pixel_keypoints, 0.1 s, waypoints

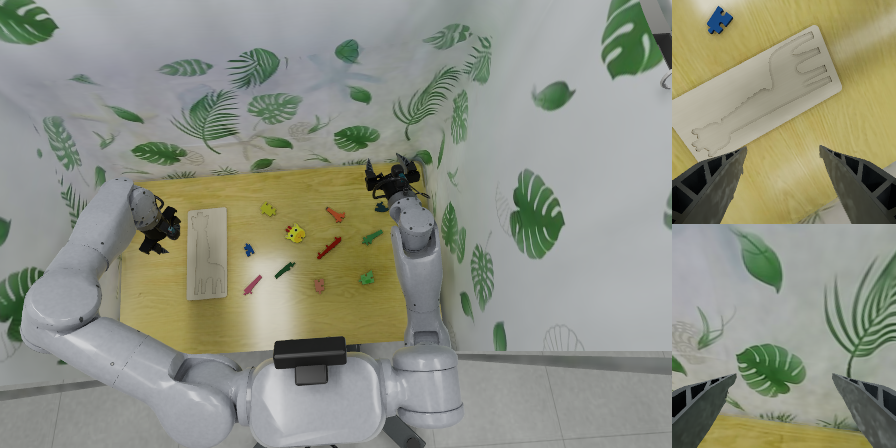R 132 -180 992, -20 -79 58, 98 -19 8, 78. L -488 52 1059, 1 43 90, -36 84 -39, 58. Camera 1191, -1 -33 -94

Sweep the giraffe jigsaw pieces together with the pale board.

L317501499325537506347518492
